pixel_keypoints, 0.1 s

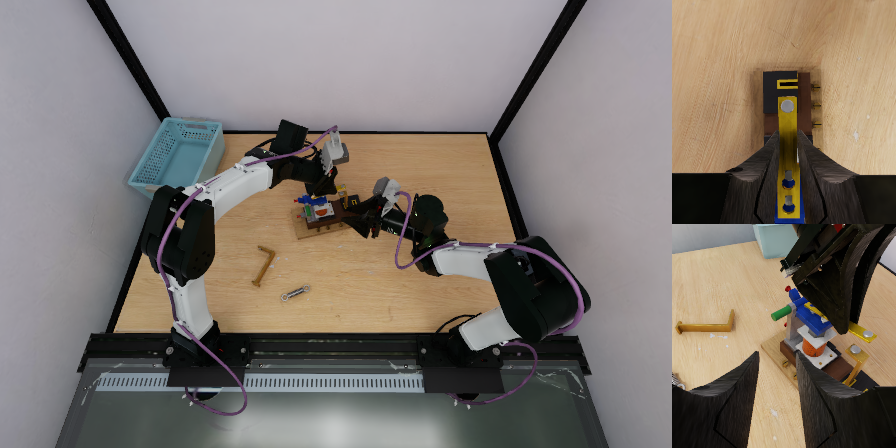R 30 -25 785, -92 -33 19, 39 -79 47, 30. L -6 -98 863, 79 11 60, 24 84 -48, 13. Camera 849, 0 -50 -86

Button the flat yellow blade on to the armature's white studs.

R558509503507499501517472506 L460432497498449502496441494
